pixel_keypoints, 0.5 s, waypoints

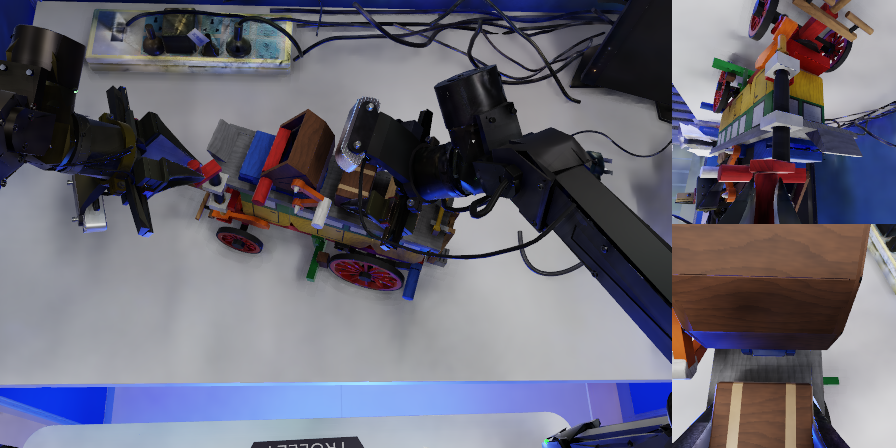R 25 -44 748, -72 7 69, 29 -87 39, 50. L -154 -57 708, 65 13 75, -27 -88 38, 13. Camera 856, 6 -38 -92

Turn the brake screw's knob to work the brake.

R609423500518459511525427489 L255377503355399501359422508
